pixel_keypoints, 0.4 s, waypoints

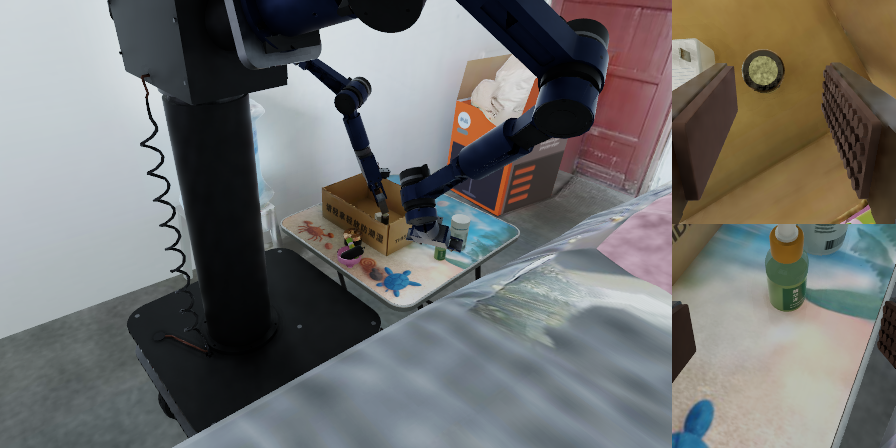R 263 53 1219, 29 21 93, 92 21 -33, 73. L 135 -54 1361, 33 79 52, 18 49 -85, 36. Camera 786, 0 -85 -53

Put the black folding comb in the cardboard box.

R594516501580523502618536500 L520405434535466439531455435
